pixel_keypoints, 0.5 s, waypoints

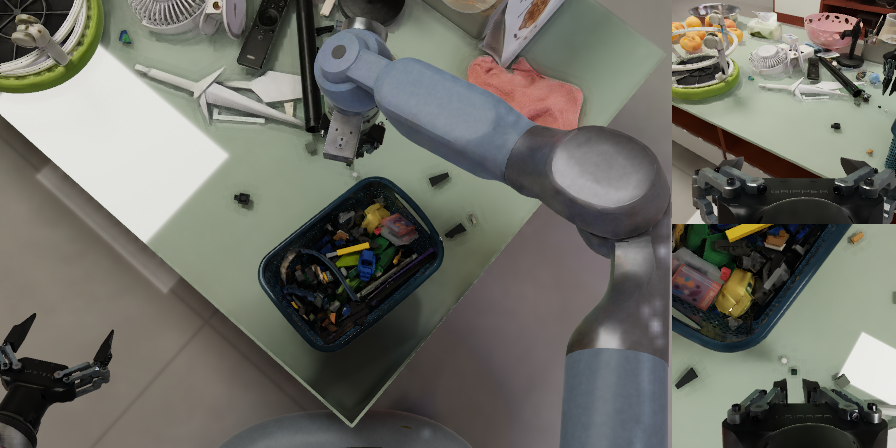R 23 -108 1295, 0 25 97, -97 -23 6, 18. L -337 126 1082, 18 -61 77, 98 19 -8, 103. Camera 1285, 0 -25 -97

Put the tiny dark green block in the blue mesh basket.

R514368539526413535501402536
